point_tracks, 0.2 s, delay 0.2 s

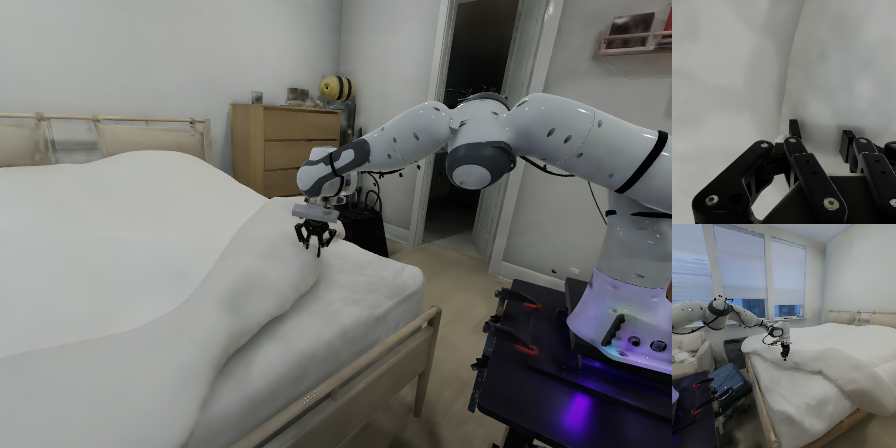R -76 95 1078, -13 94 31, -98 -17 11, 36. Camera 561, 6 -95 -32
0: (317.0, 218.3, 1.040)
1: (321.2, 253.9, 1.075)
2: (305.0, 251.0, 1.081)

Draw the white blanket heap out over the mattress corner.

0: (328.6, 223.3, 1.036)
1: (327.6, 258.7, 1.074)
2: (311.7, 253.7, 1.078)
